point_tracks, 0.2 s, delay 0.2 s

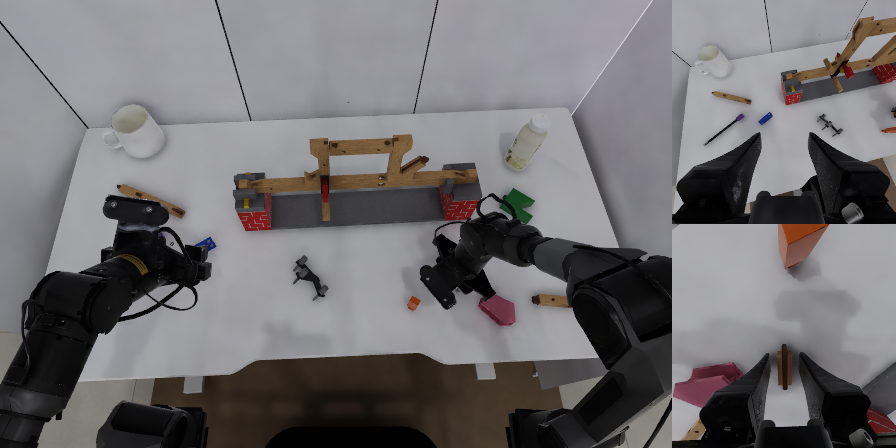R 233 110 850, 1 44 90, -58 -73 36, 34. L -231 38 638, 12 -18 98, 98 15 -9, 59. Camera 834, -2 -44 -90
0: (469.6, 257.1, 0.742)
1: (463.0, 290.0, 0.840)
2: (444.2, 268.8, 0.860)
10: (134.3, 273.8, 0.521)
11: (206.5, 254.0, 0.634)
12: (155.9, 245.7, 0.641)

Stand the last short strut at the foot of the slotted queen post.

0: (469.8, 257.8, 0.743)
1: (457.2, 283.9, 0.847)
2: (450.4, 276.1, 0.854)
10: (134.2, 273.7, 0.521)
11: (206.7, 254.1, 0.634)
12: (155.8, 245.7, 0.642)
